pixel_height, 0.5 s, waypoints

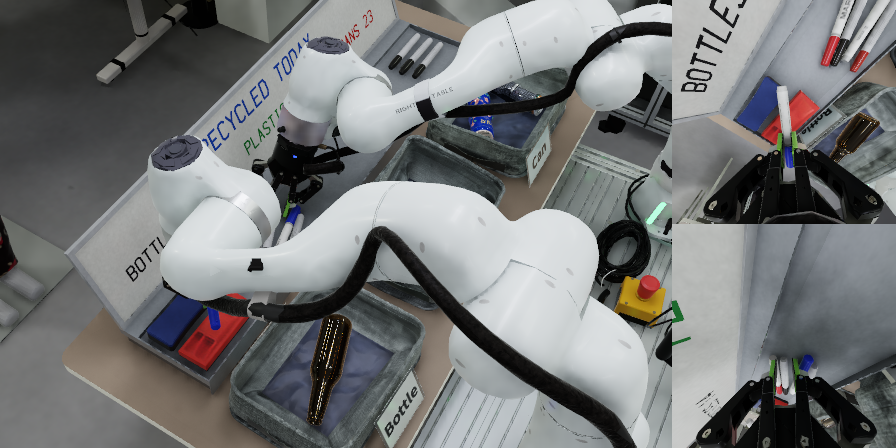R -100 1134 898, -28 93 -24, 96 26 -12, 28. L -192 1059 650, 0 100 -1, 97 1 24, 14. Camera 1199, 1 80 60, 100 -1 0

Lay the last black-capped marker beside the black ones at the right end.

R276207068500500500472 L211298140500500500486
